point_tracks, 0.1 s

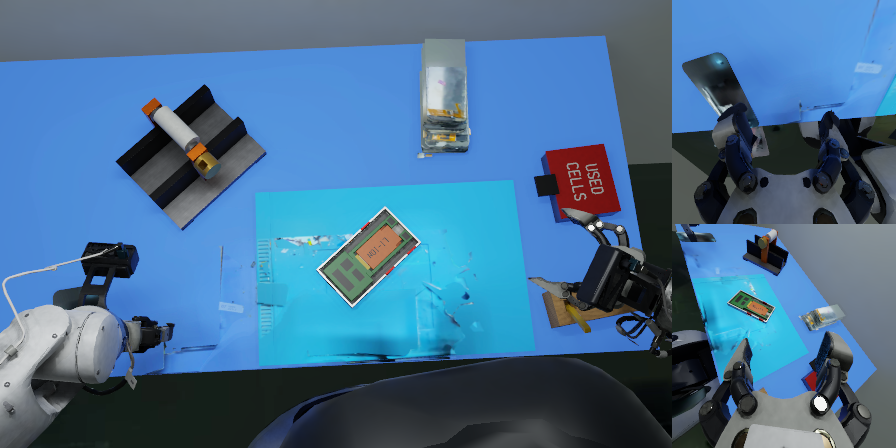R 276 27 824, -79 -39 48, 41 -91 -6, 92. L -296 156 934, 1 9 100, 100 5 -1, 90. Camera 1005, 0 -25 -97
0: (641.3, 284.9, 0.767)
1: (529.1, 283.8, 0.827)
2: (565.9, 206.1, 0.821)
10: (105.9, 336.9, 0.814)
11: (173.0, 331.6, 0.933)
12: (99.0, 327.5, 0.934)

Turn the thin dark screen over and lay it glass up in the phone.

0: (628.6, 276.1, 0.776)
1: (517.9, 279.7, 0.832)
2: (550.6, 199.8, 0.820)
10: (79.7, 346.4, 0.812)
11: (149.8, 337.3, 0.932)
12: (74.8, 338.5, 0.931)
